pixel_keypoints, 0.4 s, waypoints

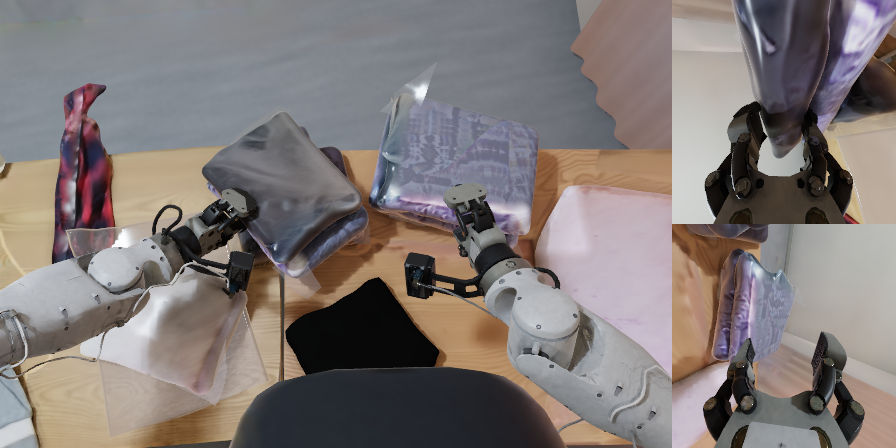R 189 -22 830, -26 -62 74, -16 -73 -67, 84. L -160 -23 945, 69 -45 57, -22 62 76, 51. Camera 1051, 0 -30 -95

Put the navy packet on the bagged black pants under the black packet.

R658556500622516502621438498 L350529493405503499409456487
